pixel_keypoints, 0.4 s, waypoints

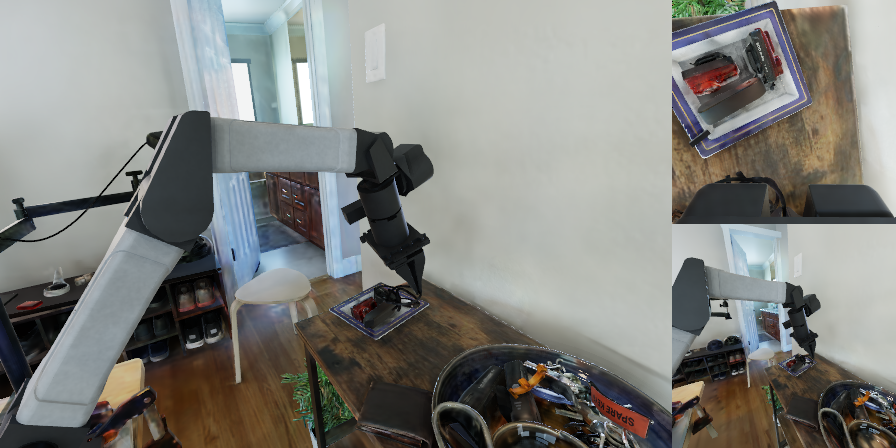R 135 107 550, 33 78 54, 88 -45 12, 3. Camera 410, -8 -95 -31

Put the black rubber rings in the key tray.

R535490701551559682557553682
